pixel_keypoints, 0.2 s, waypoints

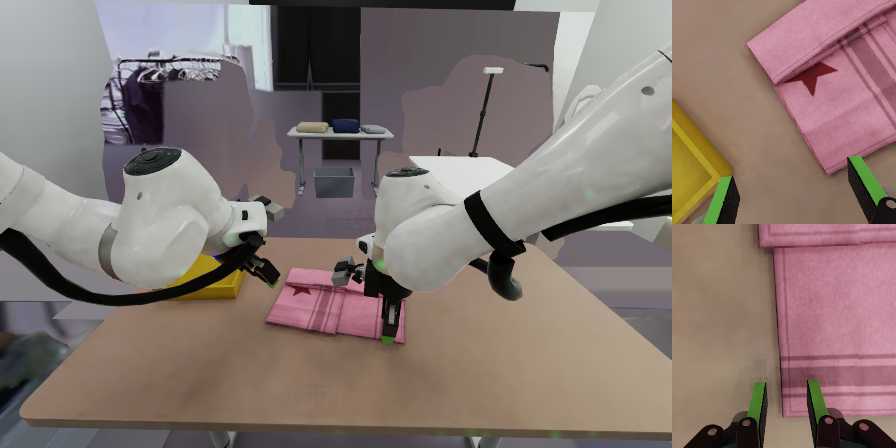R 110 225 599, -1 89 45, 20 -43 88, 36. L -173 115 629, 17 58 80, 85 33 -42, 87. Camera 498, 2 -89 -45

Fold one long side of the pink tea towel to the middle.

R556598510550682506551648514
